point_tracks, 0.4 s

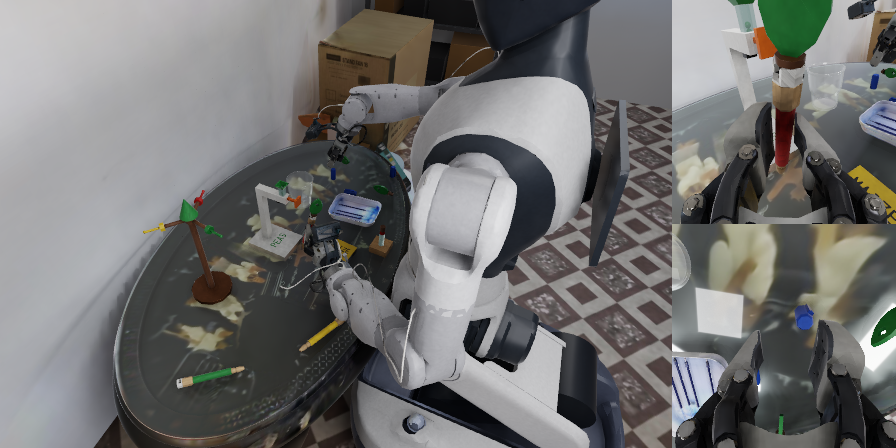R -13 -219 1492, -35 61 71, 31 -64 70, 39. L -69 11 1150, -46 -73 51, 88 -26 41, 15. Camera 958, 0 -72 -69
0: (344.4, 136.3, 1.406)
1: (329.5, 166.7, 1.471)
2: (334.8, 157.5, 1.513)
10: (330.7, 262.1, 1.088)
11: (316.6, 226.4, 1.157)
12: (305.0, 229.8, 1.143)

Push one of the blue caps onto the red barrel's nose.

0: (343.2, 137.1, 1.422)
1: (329.8, 167.6, 1.488)
2: (335.4, 158.3, 1.530)
10: (330.7, 262.2, 1.088)
11: (314.2, 227.1, 1.154)
12: (307.6, 229.1, 1.146)
